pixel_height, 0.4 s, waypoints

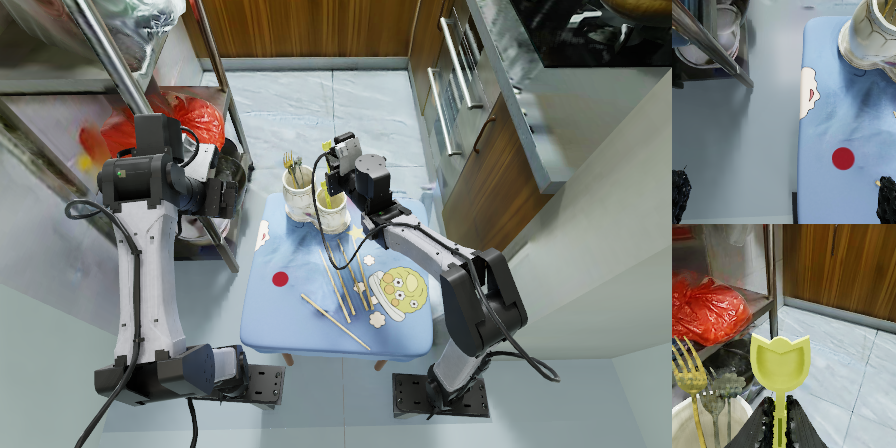R 0 623 568, -49 18 85, 87 -1 50, 9. L -233 565 395, 3 87 48, 100 1 -7, 94. Camera 869, 2 85 52, 100 -2 0

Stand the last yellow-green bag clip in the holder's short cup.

R333172198503499495499 L209202304
